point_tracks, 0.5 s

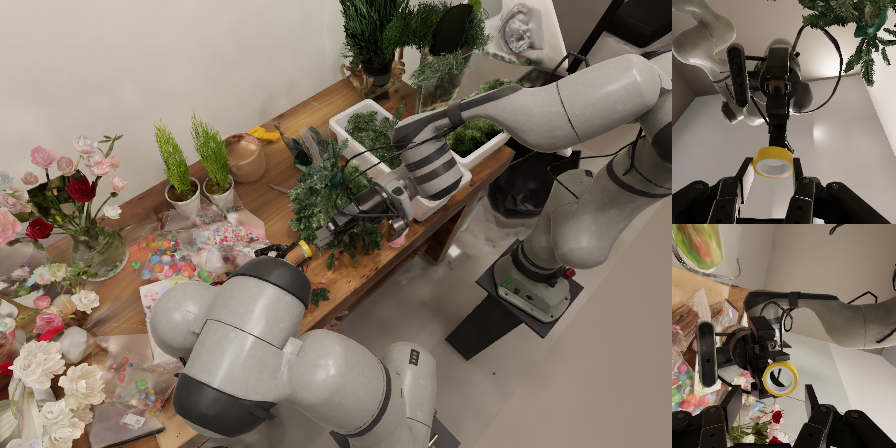R -35 34 802, -82 55 -19, 4 -29 -96, 62. L -79 64 789, 74 -62 -26, -58 -79 22, 40. Camera 1049, 0 -53 -85
0: (363.3, 210.4, 0.825)
1: (320.4, 243.6, 0.841)
2: (320.3, 234.5, 0.763)
10: (262.6, 284.3, 0.821)
11: (292.6, 242.0, 0.796)
12: (307.9, 264.1, 0.783)

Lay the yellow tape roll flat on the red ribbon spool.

0: (363.6, 210.2, 0.824)
1: (320.7, 243.5, 0.841)
2: (320.4, 234.5, 0.762)
10: (262.8, 285.1, 0.821)
11: (297.1, 250.0, 0.790)
12: (302.4, 257.7, 0.785)
